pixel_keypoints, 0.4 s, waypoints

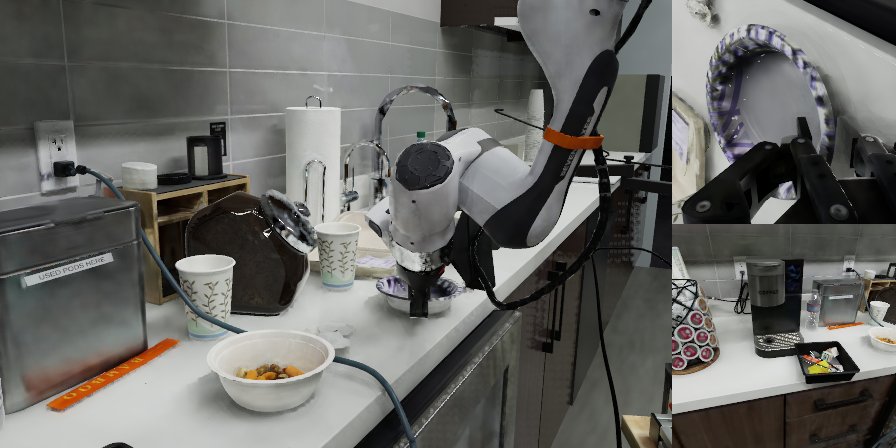R 136 130 1015, 10 58 81, -10 81 -57, 26. Camera 372, 0 -98 -21

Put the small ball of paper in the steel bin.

R585537471584583472584616474
